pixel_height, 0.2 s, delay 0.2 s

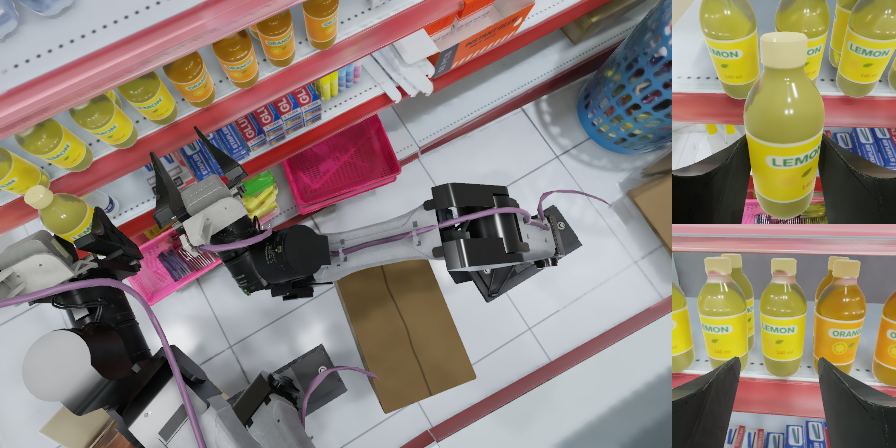R -196 471 199, -50 -41 77, 84 -1 54, 58. L -315 487 105, -49 0 87, 87 -1 49, 45. Camera 1229, 0 98 21, 100 0 0

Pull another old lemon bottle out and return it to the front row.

R178146748500500499499 L077226744500498501455
